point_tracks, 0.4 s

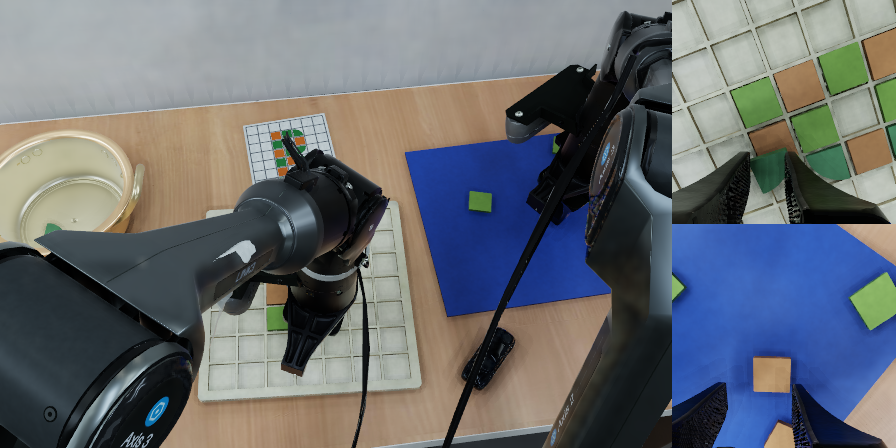R 262 -27 750, -1 53 85, 79 -52 33, 44. L -20 92 676, -8 48 87, 29 -83 48, 24. Camera 655, 0 -52 -86
0: (605.1, 131.6, 0.648)
1: (548.2, 214.9, 0.739)
2: (586.1, 186.1, 0.760)
10: (323.7, 264.2, 0.571)
11: (322.9, 295.9, 0.686)
12: (309.7, 334.0, 0.665)

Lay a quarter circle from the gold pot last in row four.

0: (605.0, 131.7, 0.648)
1: (547.7, 215.3, 0.739)
2: (586.4, 186.0, 0.761)
10: (326.1, 259.2, 0.571)
11: (324.3, 293.3, 0.686)
12: (313.2, 326.5, 0.668)
